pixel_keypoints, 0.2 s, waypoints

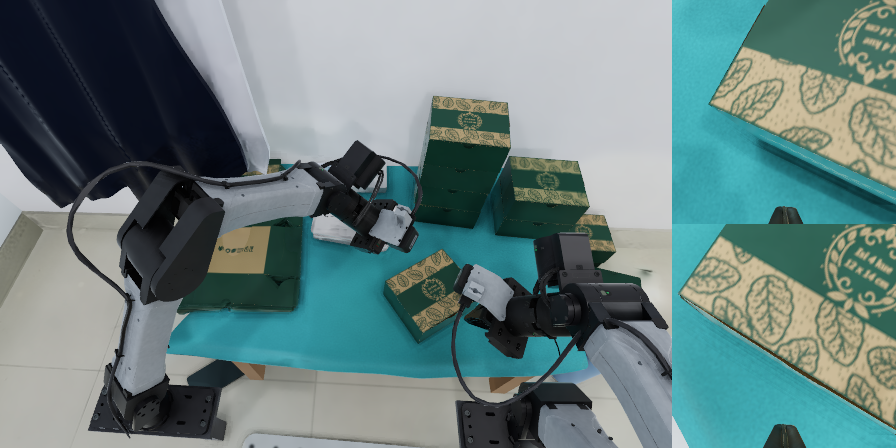R 226 159 651, -43 26 87, 48 -75 46, 0. L 129 43 749, 75 51 42, -48 86 -20, 0. Camera 738, -4 -55 -84

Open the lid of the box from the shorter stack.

R692645518630658516634643516 L524493519566549514570537515
